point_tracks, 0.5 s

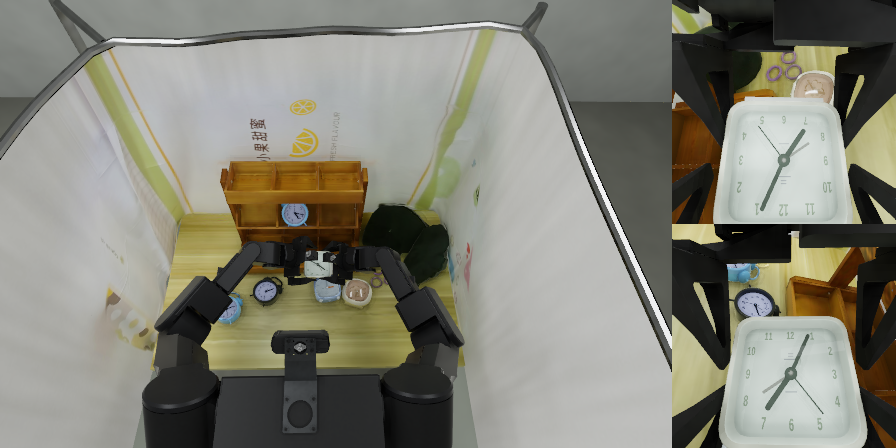R -39 129 1286, -80 15 58, 2 -96 27, 83. L -72 124 1280, 68 21 70, -2 96 -27, 99. Camera 1355, 3 -52 -85
0: (355.2, 261.3, 1.217)
1: (323.2, 281.2, 1.273)
2: (324.1, 248.8, 1.300)
10: (283.6, 257.7, 1.196)
11: (312.5, 282.6, 1.264)
12: (313.7, 245.1, 1.296)

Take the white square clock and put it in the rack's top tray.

0: (355.2, 261.2, 1.217)
1: (323.4, 274.6, 1.278)
2: (323.9, 255.1, 1.295)
10: (284.3, 258.3, 1.200)
11: (313.0, 276.8, 1.274)
12: (313.9, 252.0, 1.296)
